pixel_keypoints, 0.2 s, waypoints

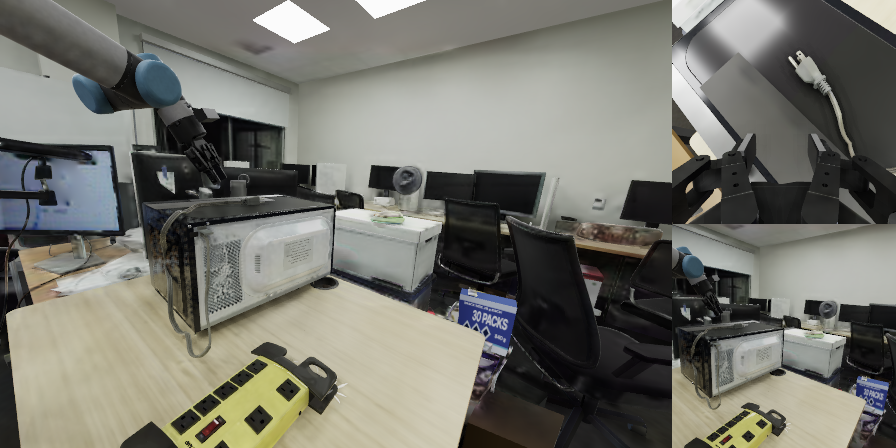R -334 -135 702, 40 83 39, 11 39 -92, 47. Camera 376, 6 -97 -22

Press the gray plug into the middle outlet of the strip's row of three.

R359372451392427478392435472
